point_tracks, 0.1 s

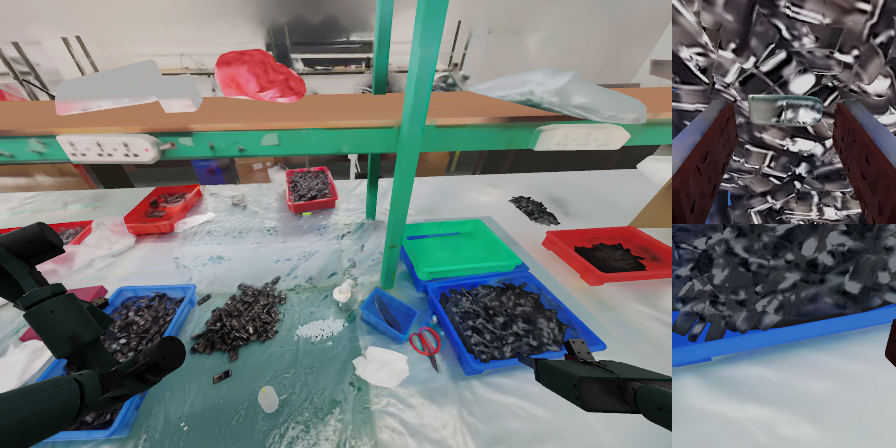R 433 277 467, 3 21 98, 100 1 -3, 86. L -563 263 553, 1 72 69, 97 17 -19, 36. Base. Camera 645, -1 -79 -61
0: (616.6, 388.2, 0.349)
1: (521.3, 358.8, 0.468)
2: (574.8, 360.3, 0.465)
10: (61.4, 309.7, 0.470)
11: (112.1, 335.7, 0.547)
12: (94.3, 329.8, 0.558)
base: (0.000, 0.000, 0.000)

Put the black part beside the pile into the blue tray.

0: (616.5, 388.0, 0.349)
1: (521.2, 358.7, 0.468)
2: (574.7, 360.2, 0.465)
10: (76.8, 298.0, 0.491)
11: (122.8, 325.6, 0.567)
12: (106.9, 319.1, 0.580)
